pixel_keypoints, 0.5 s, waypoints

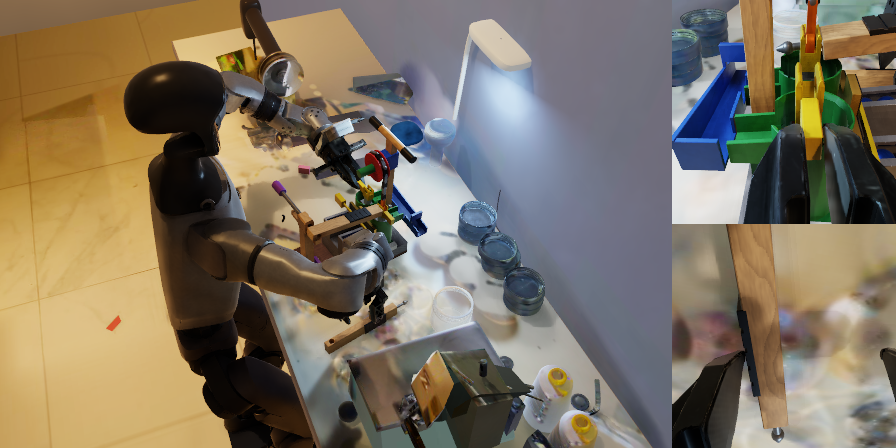R 55 151 1200, 9 63 77, -52 -63 57, 59. L 45 -80 1287, 53 75 -39, -84 40 -36, 8. Camera 1028, 0 -67 -75

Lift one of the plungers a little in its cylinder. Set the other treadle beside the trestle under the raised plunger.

R529571493545653493521603495 L491375500519442501527436499
